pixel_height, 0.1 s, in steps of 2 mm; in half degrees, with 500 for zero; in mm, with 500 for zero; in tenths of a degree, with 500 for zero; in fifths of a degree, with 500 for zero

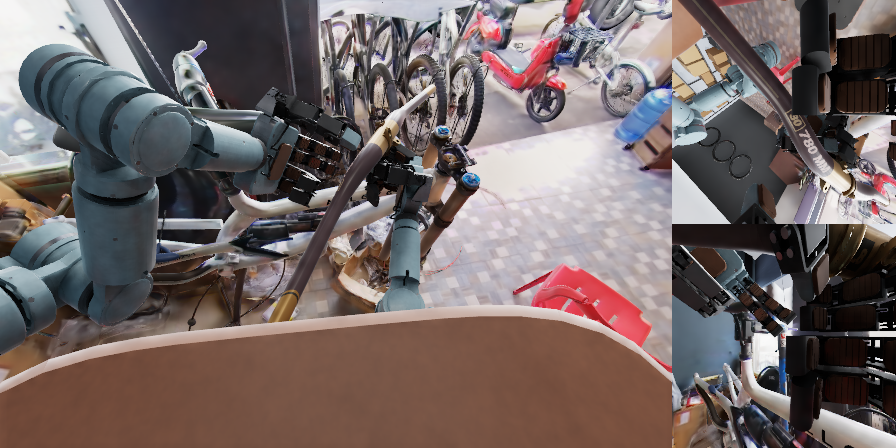R 52 381 413, -95 -18 25, -16 -40 -90, 0, tips -66 -89 87, -67 -94 99, -41 -93 88, -14 -81 61, 5 -92 53. L 8 326 341, 94 14 -32, 1 91 41, 142, tips -81 48 120, -116 206 91, -90 219 86, -12 82 60, 8 92 53. Base. Head -5 55. Camera 1669, 0 83 56, 100 0 0

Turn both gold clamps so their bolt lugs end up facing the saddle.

R364157644500500500500t500500500i500500500m500500500r500500499l500500500 L342165670496502503503i500500500m500499501r500500500l500500500 B500500500 E500500
